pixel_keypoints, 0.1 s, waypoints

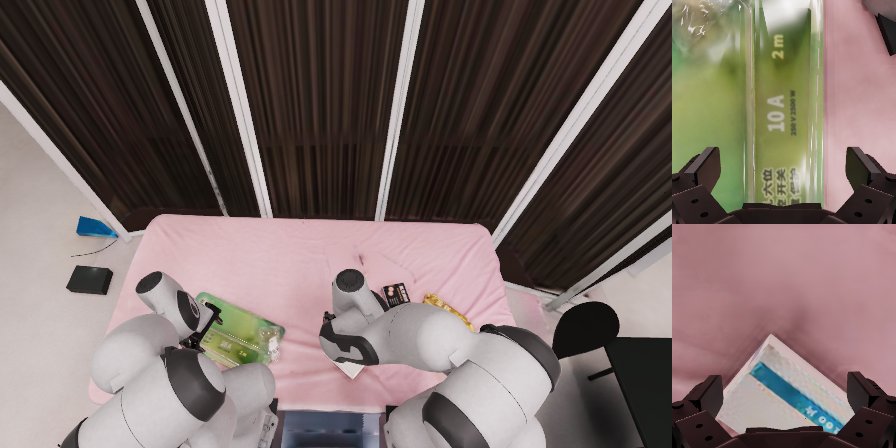R 35 321 1145, 0 57 82, 100 -1 0, 85. L -385 346 1127, 20 63 75, -41 75 -52, 85. Camera 1232, 1 -57 -82

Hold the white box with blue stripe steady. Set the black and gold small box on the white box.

R513628492495651492529650493 L357642501367689503385647499
